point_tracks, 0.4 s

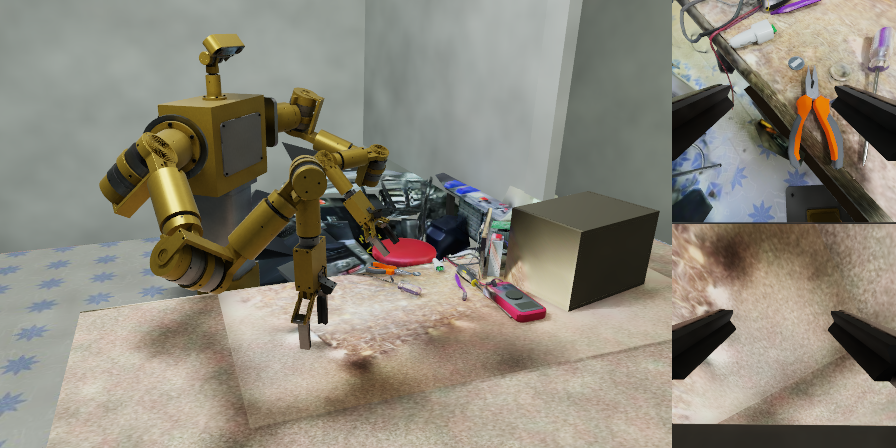R -47 248 1193, 4 94 34, -32 33 -88, 91. L 188 86 1788, 61 79 3, -39 34 -86, 91. Camera 755, 0 -94 -34
0: (312.0, 288.2, 1.152)
1: (323.5, 324.8, 1.243)
2: (305.3, 351.2, 1.144)
10: (371.1, 221.5, 1.785)
11: (388.2, 257.0, 1.741)
12: (398.4, 244.1, 1.836)

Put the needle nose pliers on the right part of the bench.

0: (311.4, 288.6, 1.151)
1: (322.9, 325.3, 1.241)
2: (304.6, 351.7, 1.143)
10: (363.9, 228.5, 1.775)
11: (379.9, 264.0, 1.723)
12: (393.1, 251.7, 1.815)
